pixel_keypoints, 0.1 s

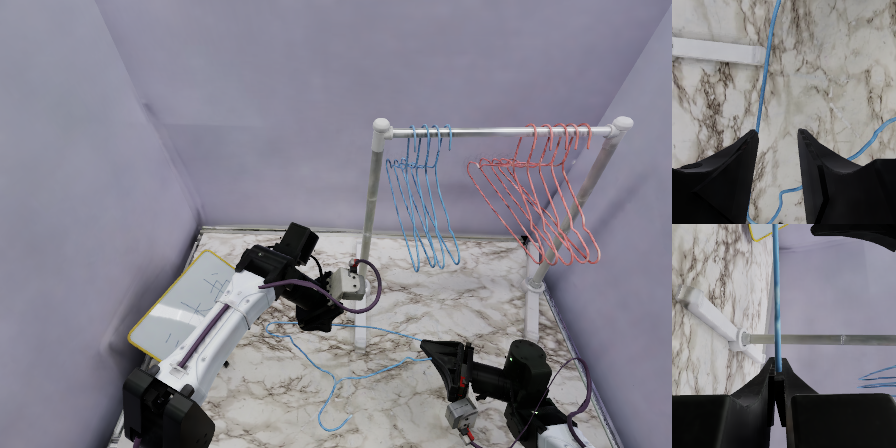R 192 265 733, -93 -15 33, -7 -82 -56, 4. L -16 204 743, 64 51 57, 5 71 -70, 36. Camera 896, 1 -69 -72

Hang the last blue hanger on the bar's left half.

R667731501605707505606699512 L443614470485659485481619487
